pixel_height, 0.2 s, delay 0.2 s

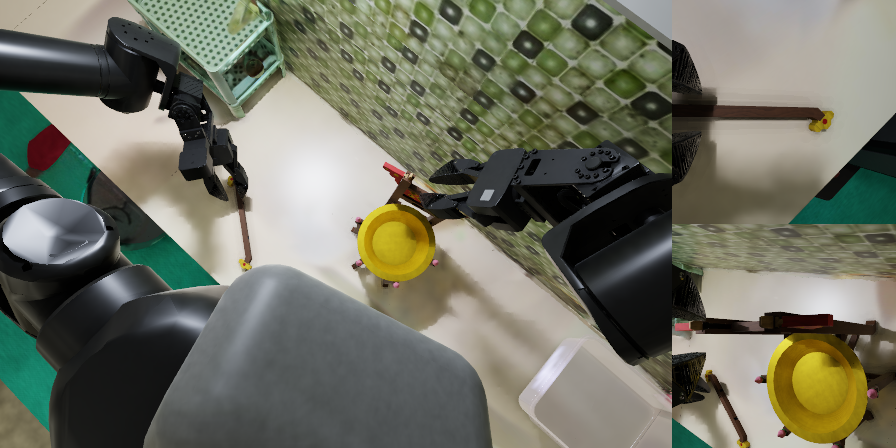R 144 525 136, -41 88 24, -51 0 -86, 25. L -235 793 189, 9 86 -49, -98 0 -18, 29. Camera 851, 0 99 15, 100 0 0

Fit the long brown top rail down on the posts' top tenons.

R431189326500500500501 L236198048500500500499
